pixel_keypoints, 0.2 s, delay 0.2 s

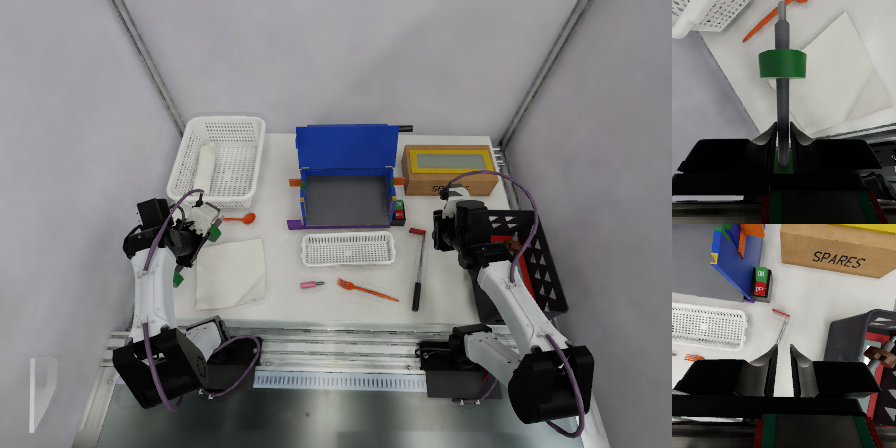R 274 25 937, -12 -32 94, 99 -14 8, 18. L -379 78 916, 0 2 100, 87 50 -1, 17. Camera 960, 0 -51 -86

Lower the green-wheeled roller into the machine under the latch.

R621540500596515500607512500 L347534463373535468367527468
